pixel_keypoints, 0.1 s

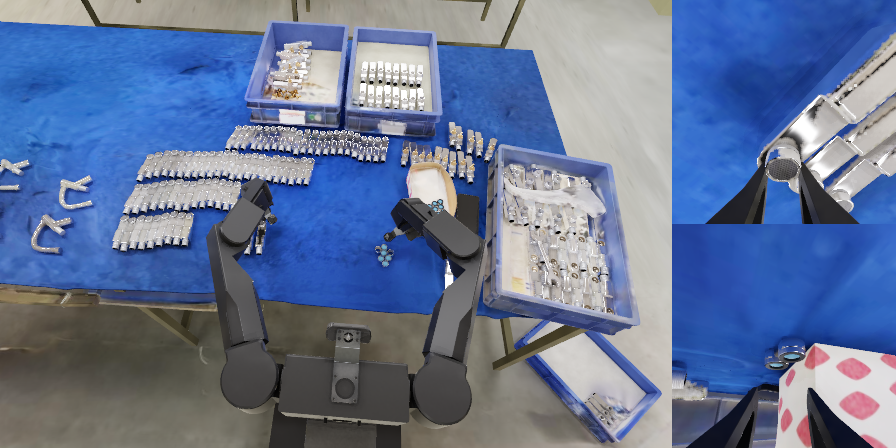R 304 23 1352, 51 26 82, -34 -81 47, 35. L -281 -11 1370, -2 63 78, -73 52 -44, 22. Camera 1220, 1 -52 -86

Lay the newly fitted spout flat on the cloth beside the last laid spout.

R567498501582520502574502502 L419458494420493499428487495
